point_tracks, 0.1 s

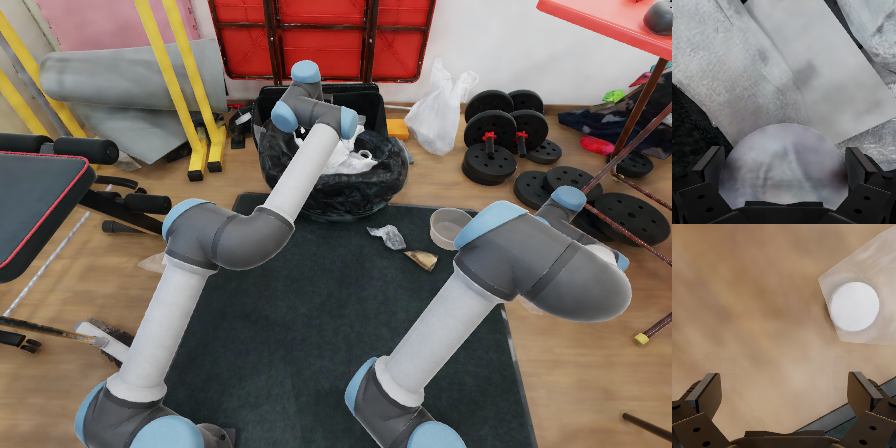R 613 115 1084, 0 64 77, -61 61 -51, 85. L -58 -271 1134, 8 48 87, 97 15 -17, 81. Camera 953, 1 -64 -77
0: (539.0, 236.7, 0.992)
1: (526.6, 248.7, 1.110)
2: (516.4, 269.7, 1.057)
10: (314.2, 119.3, 1.030)
11: (333.3, 147.2, 1.126)
12: (305.2, 144.1, 1.143)

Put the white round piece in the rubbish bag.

0: (539.0, 236.7, 0.992)
1: (526.7, 248.7, 1.110)
2: (516.4, 269.7, 1.057)
10: (314.2, 120.9, 1.035)
11: (331.0, 148.4, 1.132)
12: (307.2, 145.7, 1.147)
